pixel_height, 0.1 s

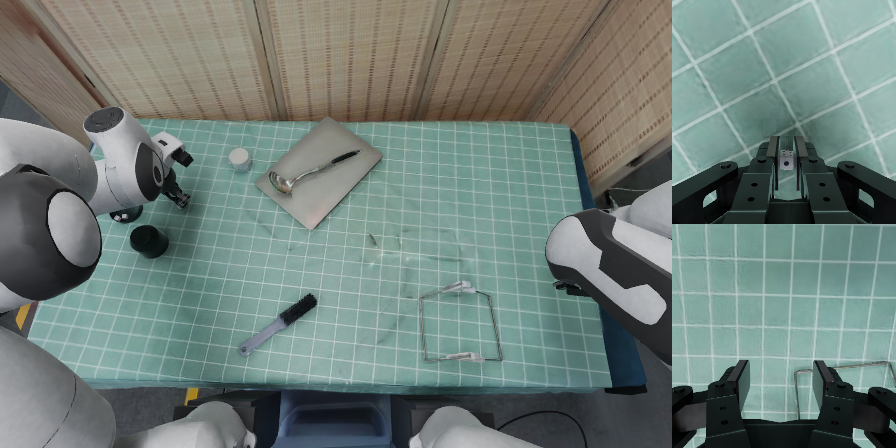R 431 692 179, 0 100 -1, -8 -1 -100, 44. L -418 843 409, 0 100 -1, 83 0 -56, 10. Camera 874, -1 93 37, 100 1 0

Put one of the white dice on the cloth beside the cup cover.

R560271182500500500501 L180201026500500500490
